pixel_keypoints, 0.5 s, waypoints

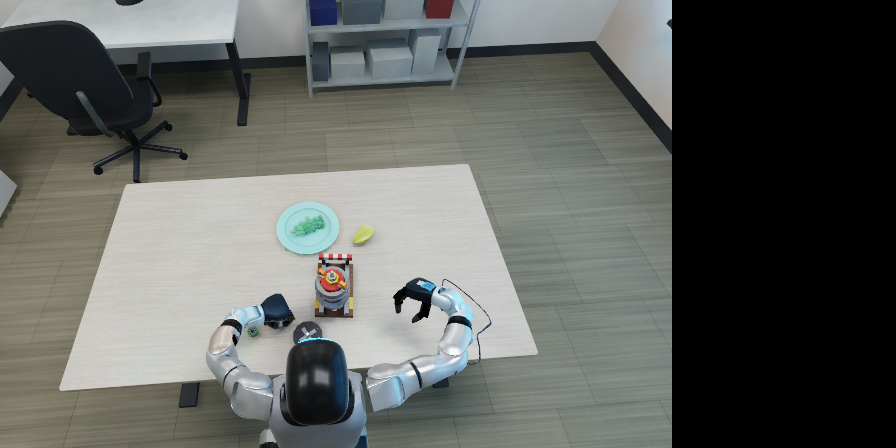R 209 270 1102, -47 88 10, -81 -47 35, 39, tips -56 58 113, -53 104 120, -62 49 36. L -184 332 1231, -1 59 81, 97 -19 16, 13, tips 0 71 122, 0 93 128, 42 42 54. Camera 1215, -1 -56 -83

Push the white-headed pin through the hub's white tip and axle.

R590583500579645499560626501t500501500i500500500m500500500 L441626508448646507442648509i500500500m500500500
